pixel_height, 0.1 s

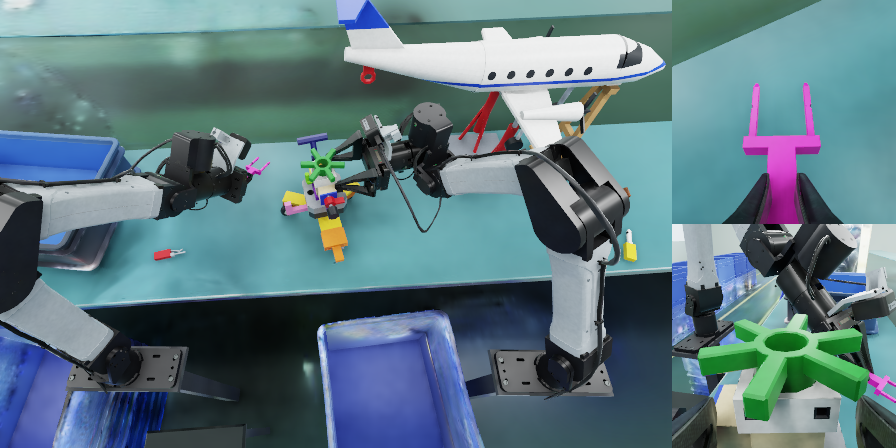R -1 534 423, -97 1 -25, -25 0 97, 70. L -212 638 489, 34 67 66, 89 -1 -46, 13. Camera 714, -1 87 49, 100 1 0

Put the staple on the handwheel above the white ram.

R335170180500501500499 L248179103501532498487
